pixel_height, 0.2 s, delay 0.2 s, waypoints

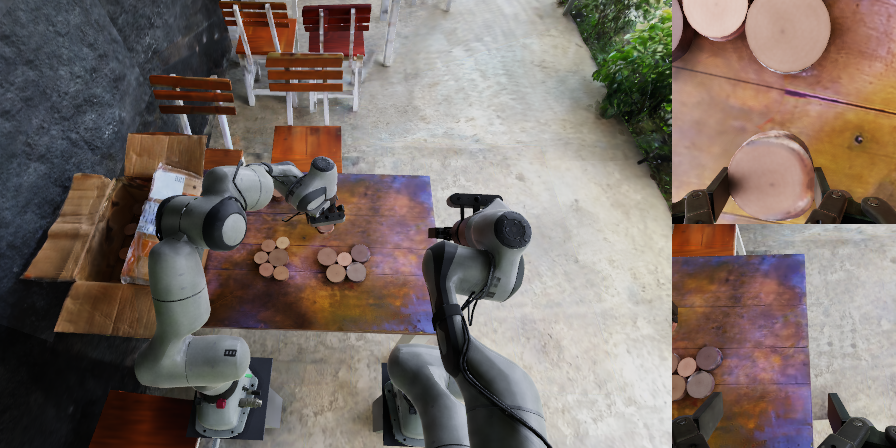R 329 892 487, 2 89 46, 100 -1 -4, 88. L -26 1231 715, -1 100 -2, -98 -2 -19, 69. Camera 1277, 1 86 50, 100 -1 0

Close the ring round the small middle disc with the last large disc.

R452235385500500500501 L337232048502505499459
